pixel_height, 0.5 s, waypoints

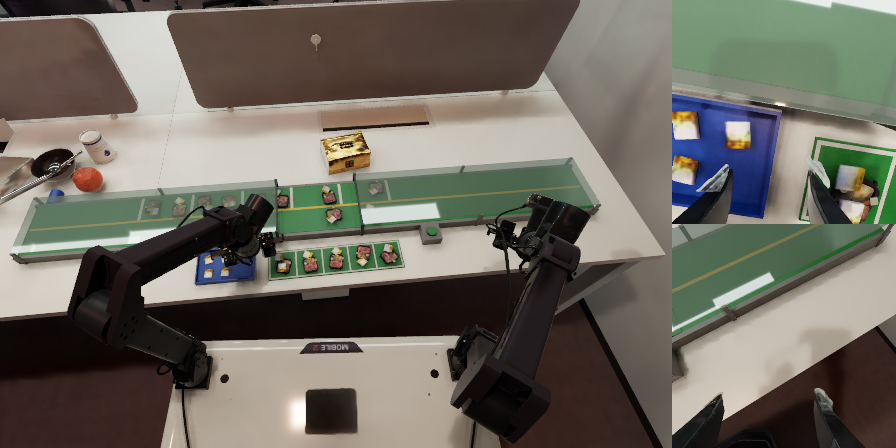R 422 699 404, 27 77 58, 91 0 -41, 57. L -206 821 431, -8 96 27, 97 0 26, 52. Camera 866, 1 84 54, 100 -1 0

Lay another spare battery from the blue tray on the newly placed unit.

R523241167500500500501 L240253043501502500501
